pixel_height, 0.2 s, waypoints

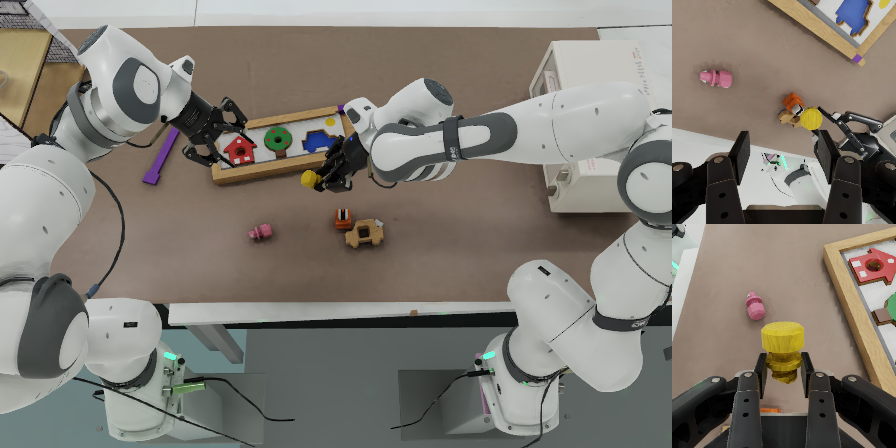R -38 1072 595, -65 75 -12, -2 14 99, 33. L -199 971 606, 56 82 -10, 64 -36 68, 58. Camera 1200, 0 91 42, 100 0 0

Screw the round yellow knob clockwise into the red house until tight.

R322169147497500508467 L255147228483477495499
